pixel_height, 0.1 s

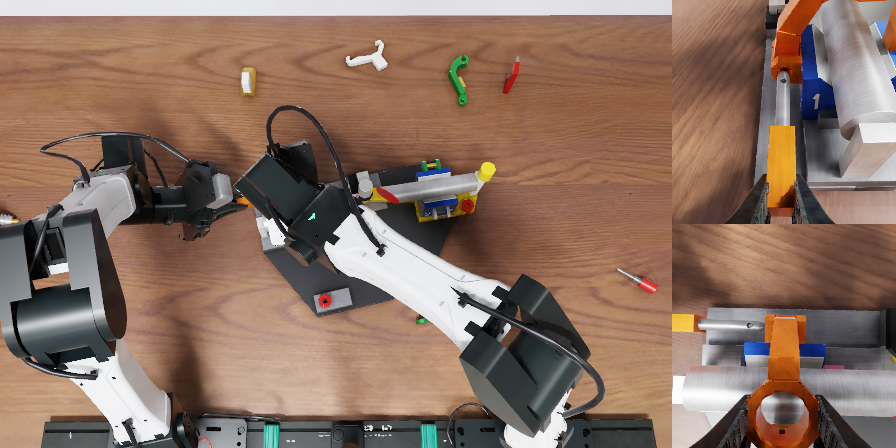R -51 793 298, -11 87 48, 97 0 22, 30. L -155 849 325, 84 50 22, 22 5 -97, 12. Camera 908, 0 95 32, 100 0 0

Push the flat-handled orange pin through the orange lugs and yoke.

R301206116500500500470 L240204059501500500488
